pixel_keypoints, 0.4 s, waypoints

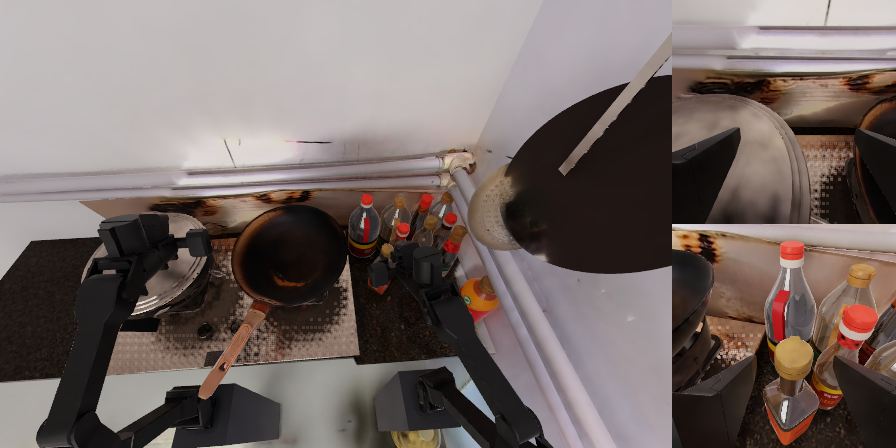R 156 83 735, -26 -39 88, 95 -24 18, 58. L -385 21 663, -5 -38 92, 100 -6 3, 86. Camera 885, -2 -62 -79

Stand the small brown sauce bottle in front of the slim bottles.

R572574546540545541562535538 L320548500
